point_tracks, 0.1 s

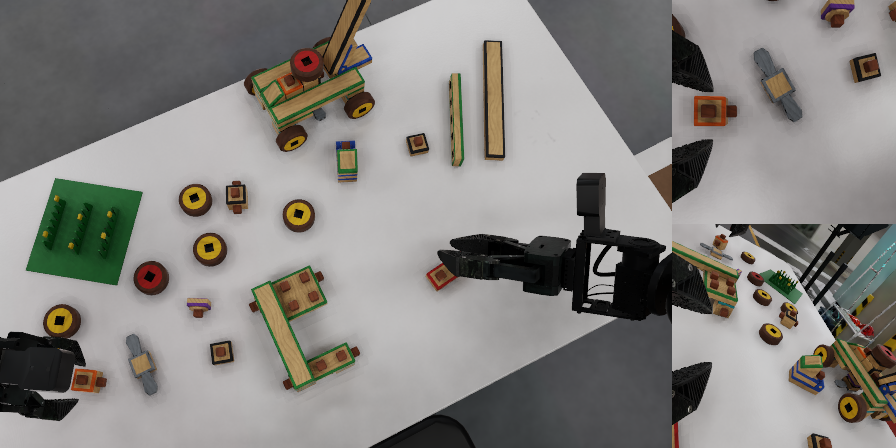R 161 38 939, -86 -12 50, 51 -28 81, 47. L -371 225 927, 27 32 91, -9 95 -31, 46. Camera 1004, 0 -31 -95
0: (531.4, 262.7, 0.879)
1: (438.7, 258.1, 0.911)
2: (455.8, 243.5, 0.966)
10: (15.5, 372.2, 0.818)
11: (70.9, 406.0, 0.917)
12: (80.7, 358.6, 0.938)

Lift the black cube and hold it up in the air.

0: (531.4, 262.7, 0.879)
1: (438.5, 258.2, 0.911)
2: (455.9, 243.4, 0.966)
10: (10.0, 369.9, 0.810)
11: (66.4, 403.7, 0.909)
12: (76.3, 355.0, 0.930)
